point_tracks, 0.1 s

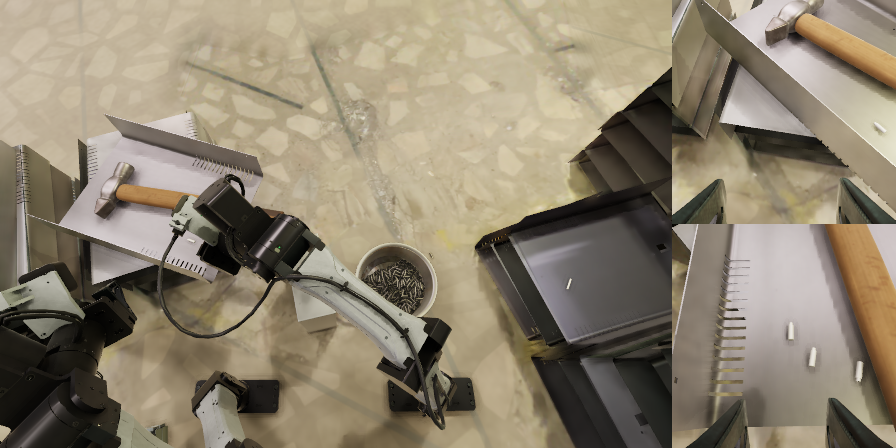R -231 33 603, -70 6 72, 31 -87 38, 40. L -366 113 496, -39 -39 83, 87 -46 19, 55. Camera 881, -1 -40 -92
0: (243.2, 239.7, 0.517)
1: (203.7, 256.2, 0.591)
2: (218.6, 227.5, 0.614)
10: (73.4, 355.2, 0.396)
11: (120.1, 285.8, 0.503)
12: (70.5, 310.4, 0.489)

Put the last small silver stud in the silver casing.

0: (244.7, 238.7, 0.510)
1: (203.6, 255.6, 0.583)
2: (218.6, 226.3, 0.606)
10: (73.5, 355.2, 0.396)
11: (120.5, 285.6, 0.503)
12: (70.3, 310.5, 0.489)
